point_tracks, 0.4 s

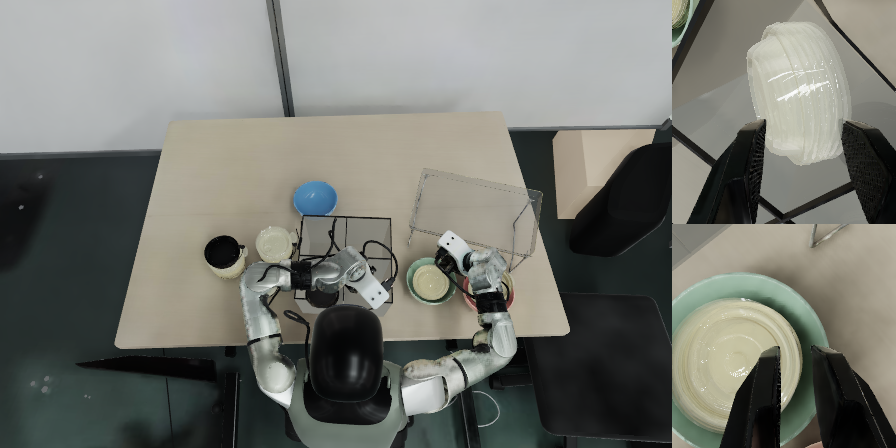R 279 106 1075, -41 11 91, 67 -64 37, 17. L 65 148 1001, 23 39 89, -75 65 -9, 41. Camera 1078, -1 -50 -86
0: (474.9, 263.5, 0.966)
1: (438.2, 269.2, 1.068)
2: (446.3, 259.6, 1.082)
10: (353.1, 270.3, 0.894)
11: (353.1, 292.7, 0.999)
12: (371.8, 276.0, 1.004)

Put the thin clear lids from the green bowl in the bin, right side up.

0: (475.4, 261.8, 0.965)
1: (439.2, 267.9, 1.068)
2: (447.6, 258.0, 1.081)
10: (354.4, 271.1, 0.904)
11: (359.7, 286.8, 1.011)
12: (365.8, 281.4, 1.013)
